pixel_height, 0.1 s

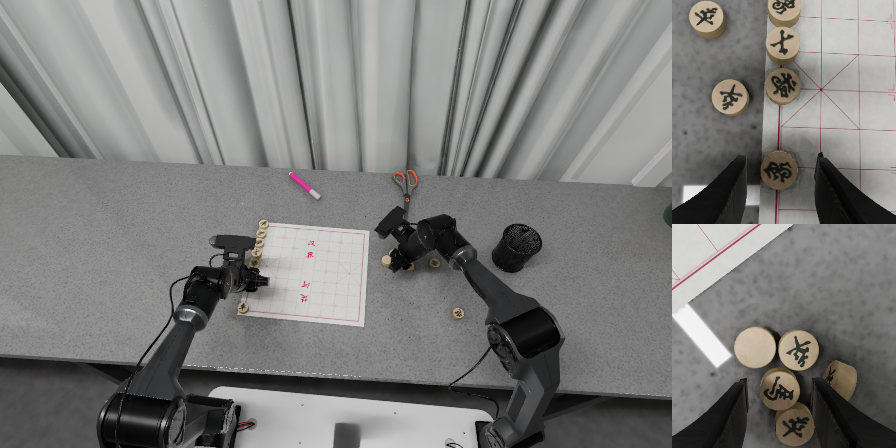R 166 865 491, -19 96 20, 65 -3 76, 36. L -213 848 425, 5 88 46, 99 0 -10, 36. Camera 905, 0 82 57, 100 0 0

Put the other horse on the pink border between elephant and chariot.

R400262015499500500499 L246278056500500500501
